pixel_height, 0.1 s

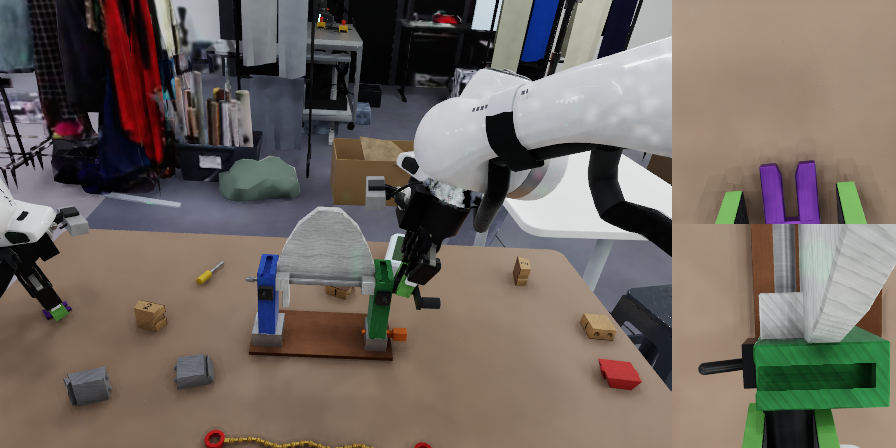R 136 447 614, -26 96 0, 0 0 100, 25. L -477 578 672, 18 97 18, 72 0 -70, 48. Camera 593, 3 49 87, 100 -6 0

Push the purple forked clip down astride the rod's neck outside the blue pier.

R404283146500500500475 L054306016501501499460
